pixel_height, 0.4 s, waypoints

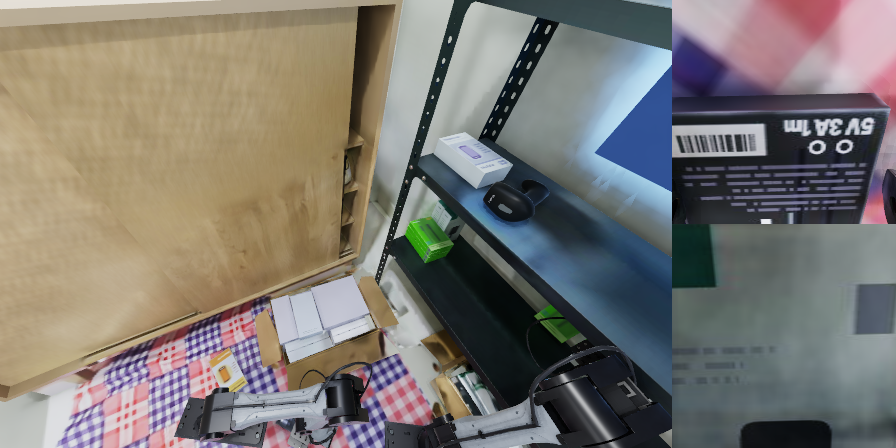R 747 721 190, 84 33 42, 44 0 -90, 97. L -68 1188 93, -4 100 0, -39 -1 -92, 97. Camera 1214, 2 74 67, 100 -3 0

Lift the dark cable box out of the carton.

R614362490500500501501 L309425018500500498501
